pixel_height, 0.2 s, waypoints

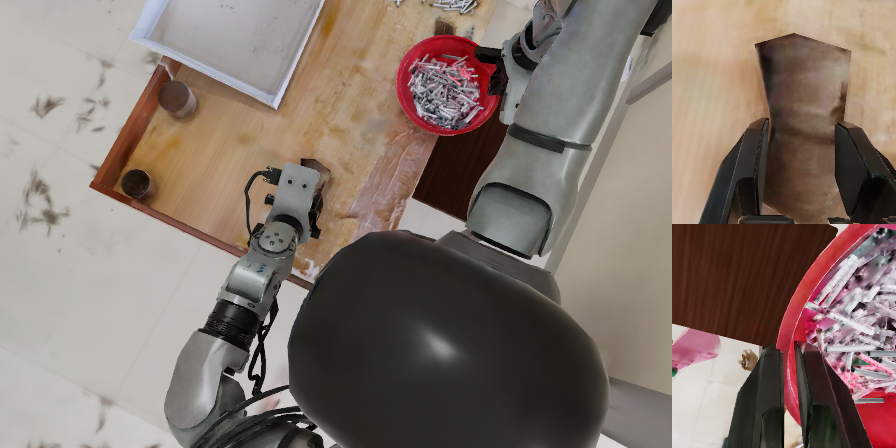R 241 636 307, -7 100 -1, -99 -7 12, 5. L -46 691 158, 21 73 65, 95 0 -31, 33. Camera 704, 0 99 16, 100 0 0

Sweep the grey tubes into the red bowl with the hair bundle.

R461072068501500501495 L308195012499501500467
